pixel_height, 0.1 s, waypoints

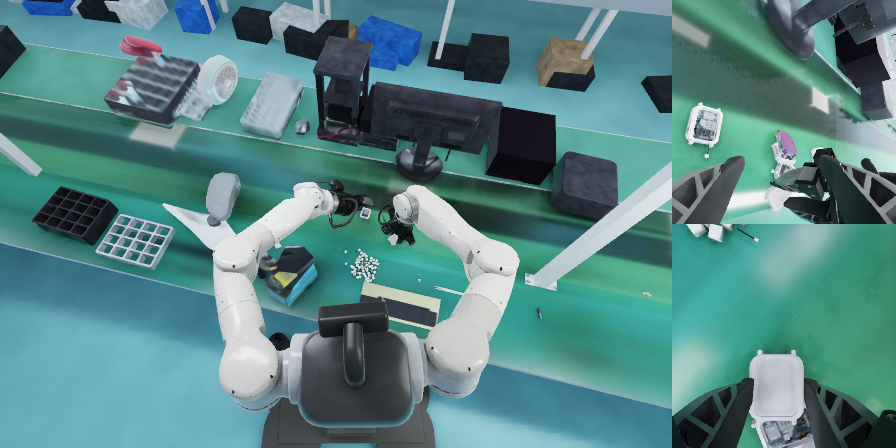R 195 1190 615, -9 100 1, -46 -5 89, 35. L 77 1084 681, 76 58 29, 64 -76 -15, 57. Camera 1211, -2 87 49, 100 2 0

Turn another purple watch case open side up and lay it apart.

R397238021500500501490 L365207131498500495501
